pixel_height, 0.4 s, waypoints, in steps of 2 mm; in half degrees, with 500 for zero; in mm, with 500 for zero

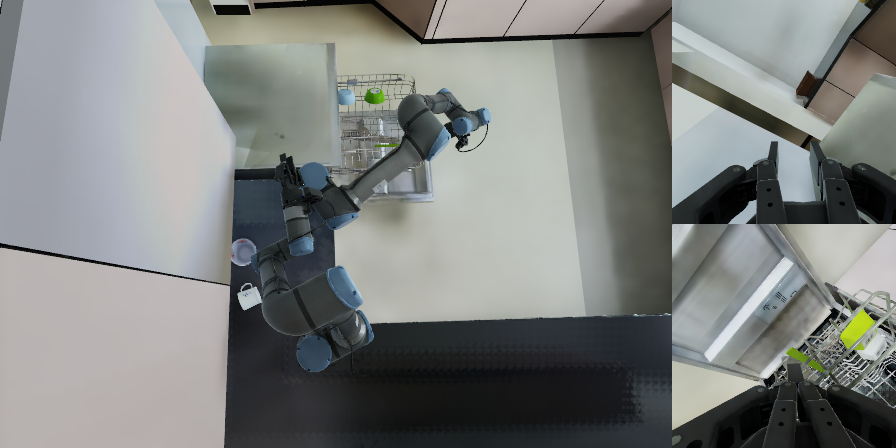R 460 1837 795, -62 79 -2, -55 -45 -71, 0. L -164 1239 468, -18 1 98, 49 87 8, 32. Camera 2418, 0 98 20, 100 0 0

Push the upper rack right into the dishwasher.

R429142292466540519500 L287159589500500500501
